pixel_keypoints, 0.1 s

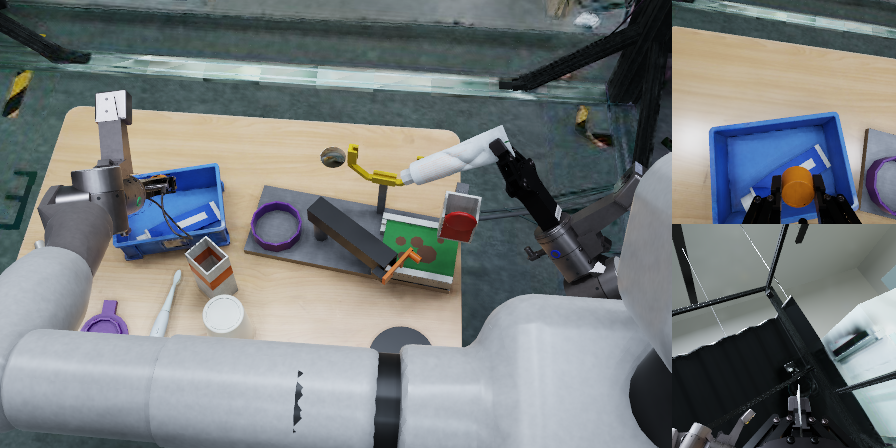R 221 -110 960, -61 -77 -15, 33 -43 84, 1. L -289 -65 1137, 7 -15 99, 99 -10 -8, 28. Camera 1115, 0 -49 -87

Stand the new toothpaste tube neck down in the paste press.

R708480501657386498659378493 L294449524321437524309439520
